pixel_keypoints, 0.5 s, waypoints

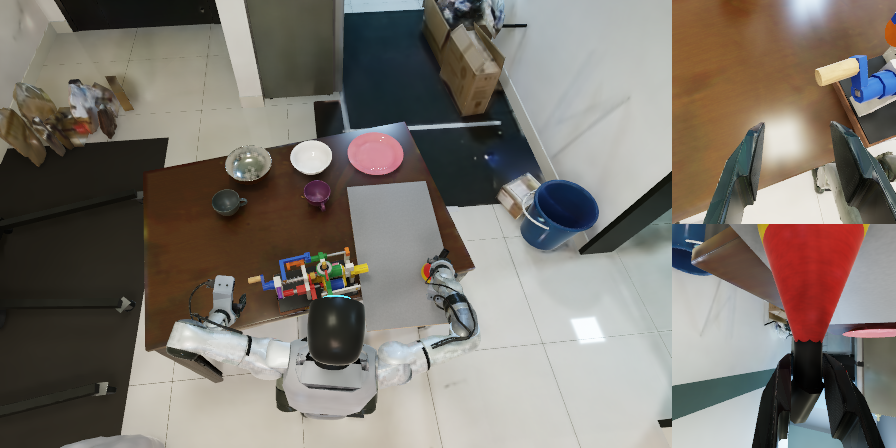R 332 112 1239, 21 -29 93, -96 -25 14, 23. L -293 208 1139, 10 -35 93, 99 11 -6, 49. Camera 1235, 0 -51 -86

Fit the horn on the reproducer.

R601563461597549472589543467 L385642500413608500388604500
